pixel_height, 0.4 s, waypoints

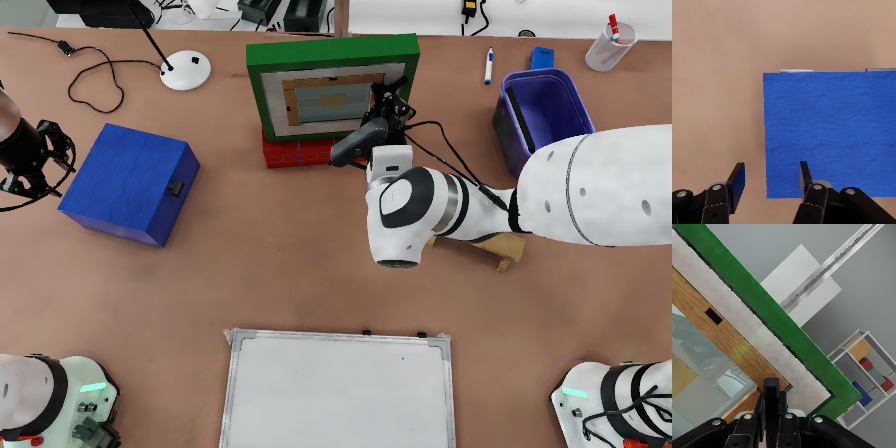R 94 655 544, -3 0 100, 66 -75 2, 14. L -500 684 365, 0 100 0, 26 0 97, 50. Camera 927, 1 93 38, 100 -1 0

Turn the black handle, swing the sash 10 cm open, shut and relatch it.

R389095279494497540486 L062181244500500500499
